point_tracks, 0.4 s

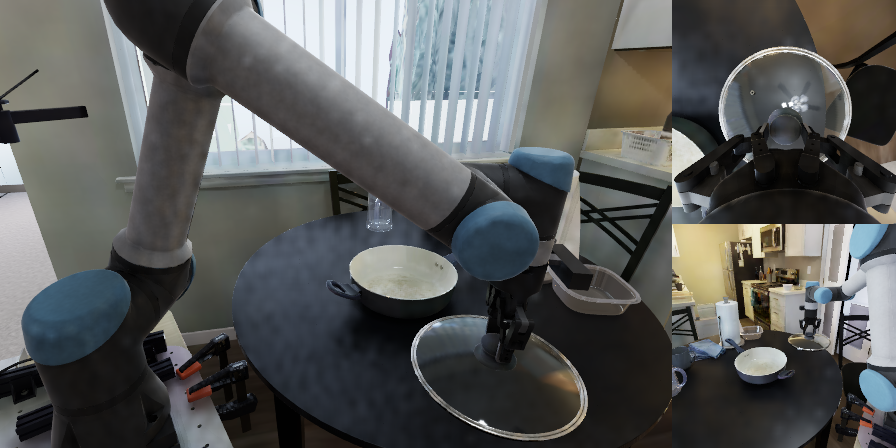R 261 186 583, -2 92 39, -12 39 -91, 50. Camera 533, 0 -92 -39
0: (514.5, 275.4, 0.536)
1: (492.8, 326.0, 0.615)
2: (505.4, 355.8, 0.551)

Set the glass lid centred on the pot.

0: (502.2, 228.3, 0.551)
1: (486.3, 290.1, 0.612)
2: (491.1, 300.3, 0.585)
